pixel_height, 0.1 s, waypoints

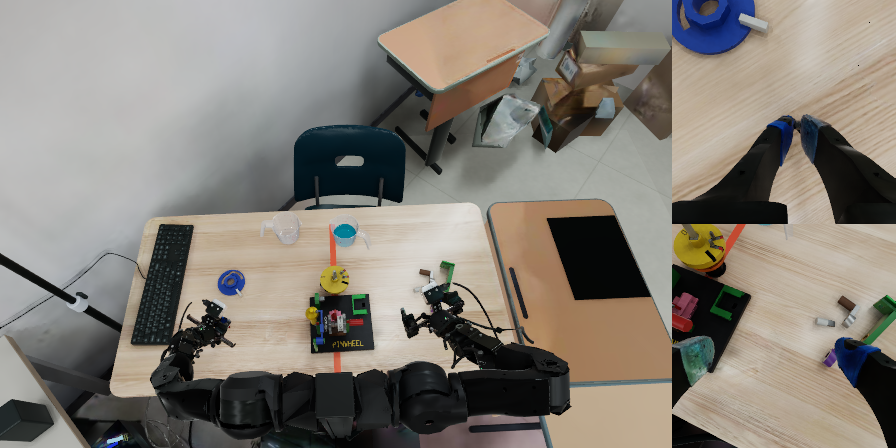R 203 1041 356, -33 67 67, 90 0 45, 91. L -347 1203 355, 31 78 54, 86 0 -51, 6. Camera 1242, -1 87 50, 100 2 0

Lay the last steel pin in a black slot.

R419302201499499499501 L232320058500493499494
